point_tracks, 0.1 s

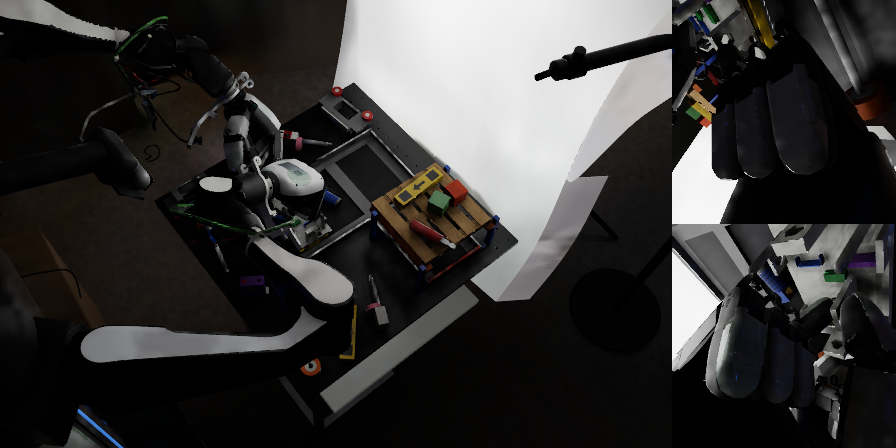R -89 -17 1273, -23 20 95, -81 49 -30, 5, tips 37 86 66, 37 56 70, 23 74 6, 39 72 -7, 54 70 -20. L -150 -95 1265, 45 75 -48, 56 18 81, 86, tips 30 -129 76, 33 -18 81, 19 -74 13, 34 -73 -1, 48 -73 -14. Camera 1142, 0 -51 -86
0: (299.2, 199.4, 1.159)
1: (293.0, 211.4, 1.277)
2: (281.6, 218.1, 1.270)
3: (0.037, 0.086, 0.066)
4: (0.037, 0.056, 0.070)
5: (0.023, 0.074, 0.006)
6: (0.039, 0.072, -0.007)
7: (0.054, 0.070, -0.020)
10: (229.0, 126.9, 1.322)
11: (272.2, 178.8, 1.308)
12: (234.2, 164.7, 1.222)
13: (0.030, -0.129, 0.076)
14: (0.033, -0.018, 0.081)
15: (0.019, -0.074, 0.013)
16: (0.034, -0.073, -0.001)
17: (0.048, -0.073, -0.014)

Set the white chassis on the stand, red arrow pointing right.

0: (298.6, 200.2, 1.160)
1: (290.8, 212.4, 1.277)
2: (281.7, 217.7, 1.271)
10: (229.4, 127.1, 1.321)
11: (273.5, 179.4, 1.309)
12: (233.3, 164.3, 1.218)
